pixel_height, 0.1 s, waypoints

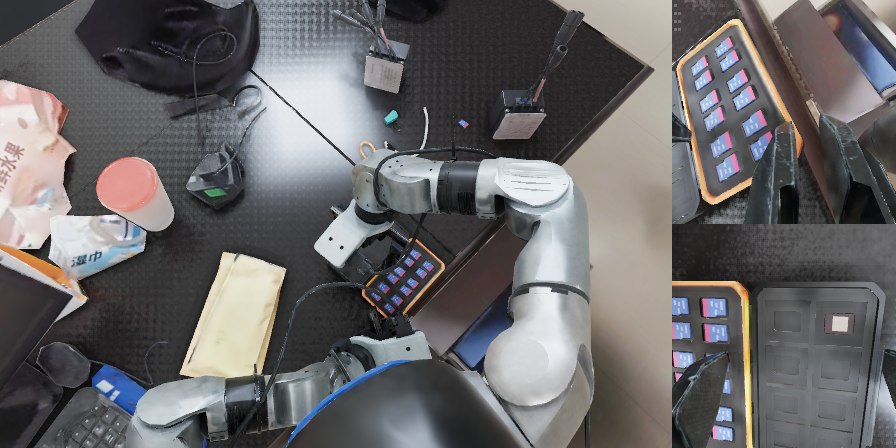R 40 694 215, -9 95 -31, -73 15 67, 82. L 95 708 113, 59 61 53, 31 43 -85, 11. Camera 722, 0 93 36, 100 0 0

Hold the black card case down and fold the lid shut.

R365258043495499499501 L390317008502495505501
